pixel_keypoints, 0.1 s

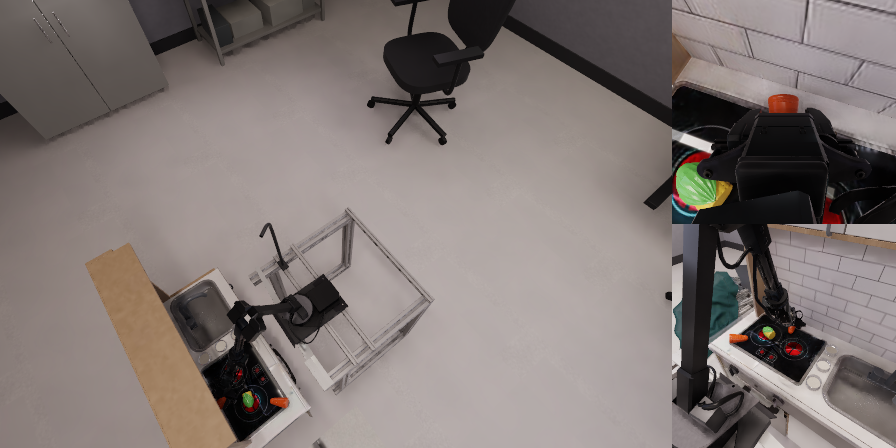R -378 578 1189, -37 86 35, -84 -47 28, 45. Camera 1350, 0 -49 -87

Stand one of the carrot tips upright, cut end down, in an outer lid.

R396722506393769506381753504
